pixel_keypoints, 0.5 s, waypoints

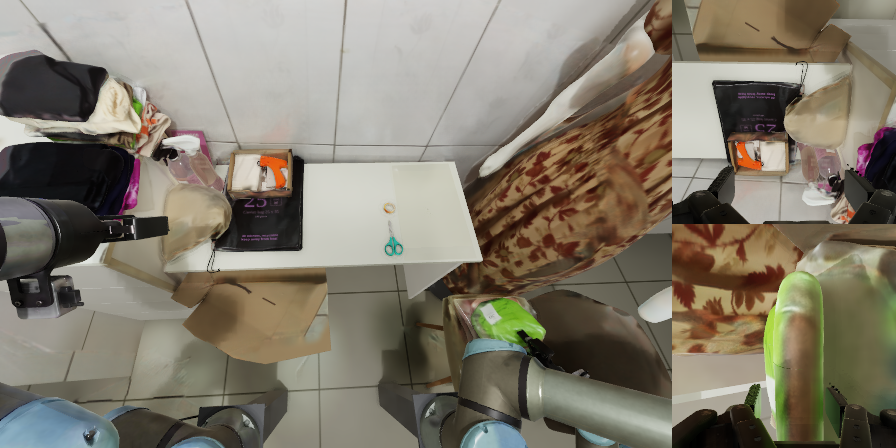R 610 383 921, -24 -54 81, 10 81 58, 56. L -317 1 440, -4 -7 100, -100 4 -4, 88. Camera 850, 3 -44 -90

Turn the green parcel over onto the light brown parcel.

R717731484689666483682688489 L233512500
